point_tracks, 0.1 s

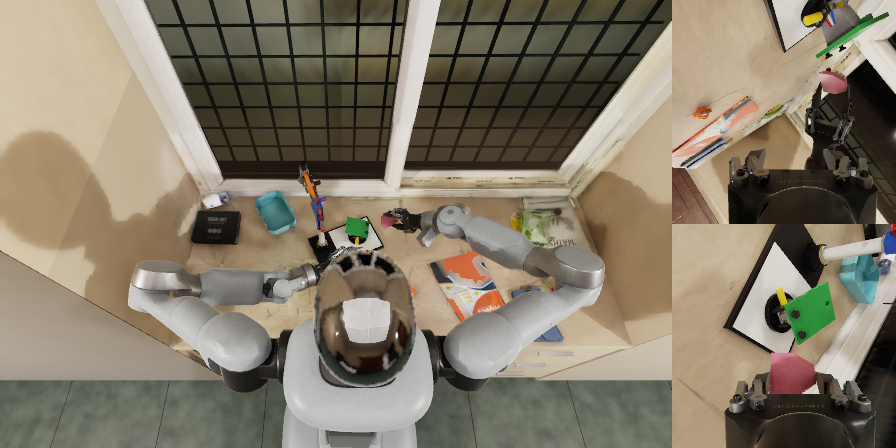R 193 -14 1379, -56 -4 83, -58 -69 -43, 54. L 90 113 1251, 90 -26 35, -23 -97 -11, 70. Camera 1309, -2 -50 -86
0: (412.7, 221.3, 1.280)
1: (394.1, 227.0, 1.395)
2: (383.5, 213.0, 1.364)
10: (330.5, 269.0, 1.209)
11: (360.3, 245.0, 1.246)
12: (366.4, 271.2, 1.256)

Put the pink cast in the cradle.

0: (413.7, 223.6, 1.274)
1: (391.8, 225.0, 1.380)
2: (386.5, 219.9, 1.364)
10: (329.0, 268.5, 1.196)
11: (361.2, 246.8, 1.230)
12: (362.5, 272.1, 1.259)
